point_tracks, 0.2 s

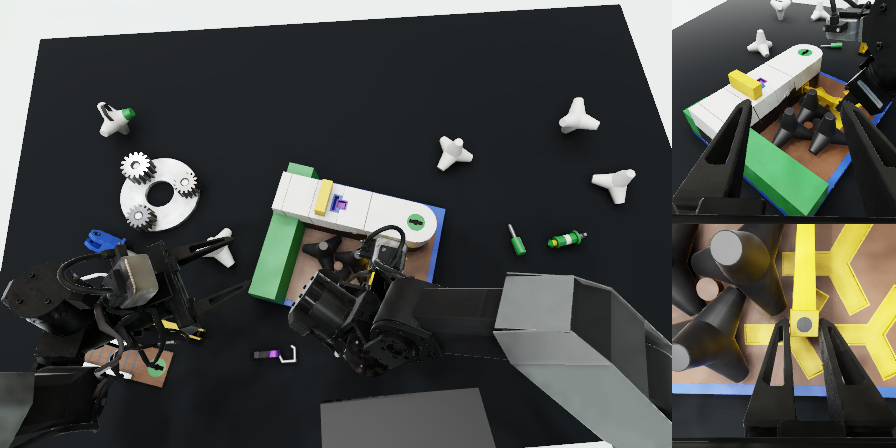R 57 101 635, 10 -21 97, 97 25 -5, 16. L -129 50 507, 89 -39 22, 43 87 -25, 53. Camera 677, 0 -30 -95
0: (371.8, 323.2, 0.518)
1: (361.8, 286.0, 0.636)
2: (384.0, 291.8, 0.634)
10: (134.6, 305.8, 0.480)
11: (243.3, 290.7, 0.498)
12: (221.4, 238.3, 0.516)

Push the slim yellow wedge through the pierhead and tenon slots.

0: (372.7, 320.6, 0.520)
1: (367.5, 285.3, 0.637)
2: (380.0, 288.5, 0.636)
10: (134.6, 305.8, 0.480)
11: (243.4, 290.9, 0.498)
12: (221.3, 238.2, 0.516)
